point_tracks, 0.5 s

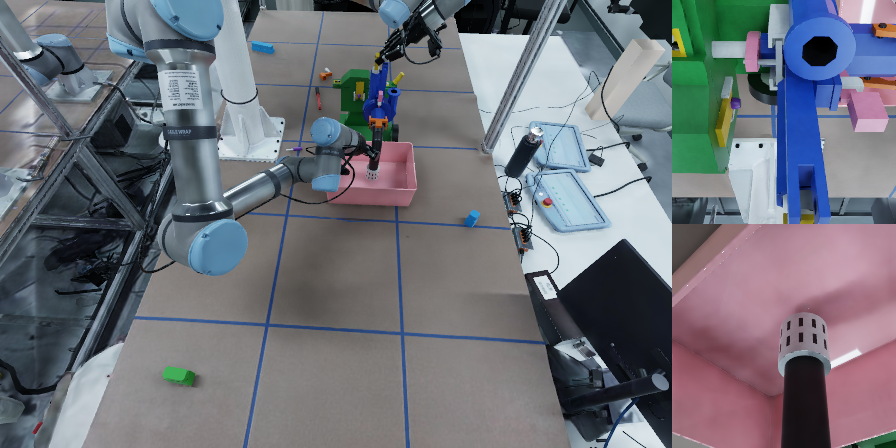R 118 -251 1186, 49 -2 87, -72 -57 39, 49. L 141 -536 1123, -71 36 61, -6 82 -57, 24. Camera 1012, 0 -57 -82
0: (355.1, 144.4, 1.081)
1: (378.2, 155.6, 1.172)
2: (362.9, 145.7, 1.199)
10: (410.6, 32.7, 1.050)
11: (379.7, 62.5, 1.110)
12: (379.5, 54.9, 1.135)

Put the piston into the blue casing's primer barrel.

0: (355.1, 144.4, 1.081)
1: (378.1, 155.5, 1.172)
2: (363.0, 145.8, 1.199)
10: (410.2, 34.9, 1.055)
11: (379.4, 62.3, 1.122)
12: (379.4, 58.8, 1.134)
